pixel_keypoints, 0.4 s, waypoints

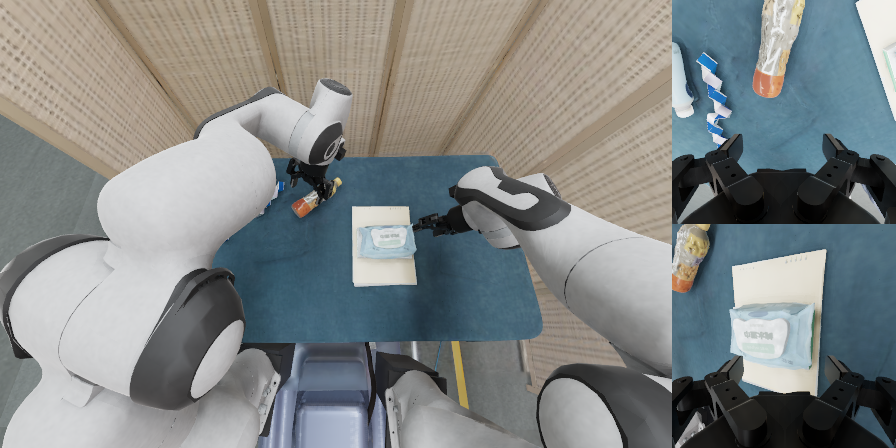R 278 22 770, -50 29 82, 87 18 47, 85. L -91 -93 750, -28 55 78, 81 58 -12, 85. Camera 870, 0 -35 -94

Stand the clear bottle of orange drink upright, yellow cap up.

R647482425594497433619508437 L484408588486464573464433583
